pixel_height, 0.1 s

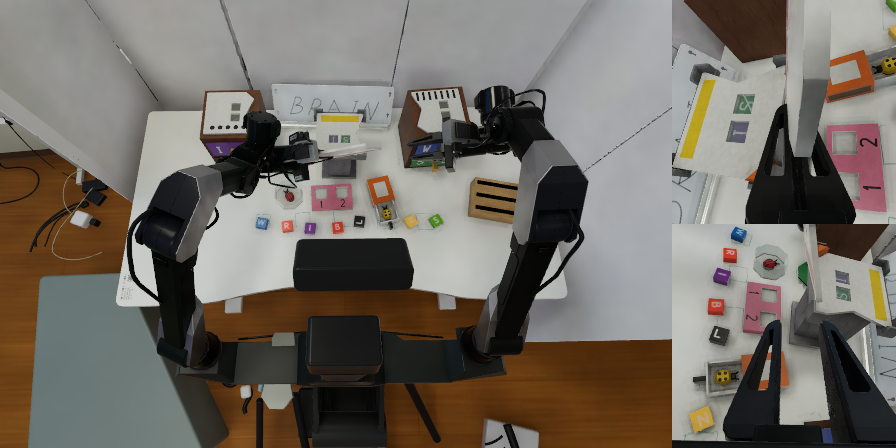R 171 714 407, -92 40 6, -4 -23 97, 28. L -24 769 425, 86 42 29, 12 39 -91, 6. Camera 983, 0 95 32, 100 0 0

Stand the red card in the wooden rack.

R411150266509497497501 L336159214495505498494
